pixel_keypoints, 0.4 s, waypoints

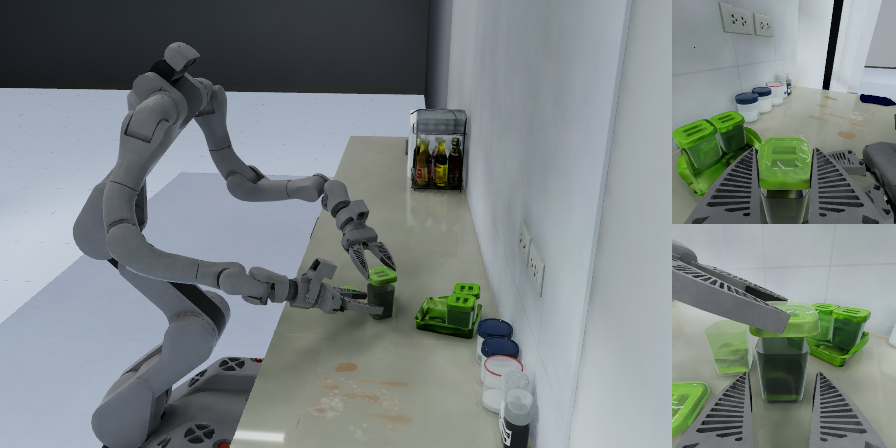R 94 216 1827, 86 19 47, 41 31 -86, 85. L 119 128 1818, 38 64 -67, -91 14 -38, 72. Camera 873, 0 -94 -34

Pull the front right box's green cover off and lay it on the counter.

R487608484517605487535630482 L521527501525574501552566500
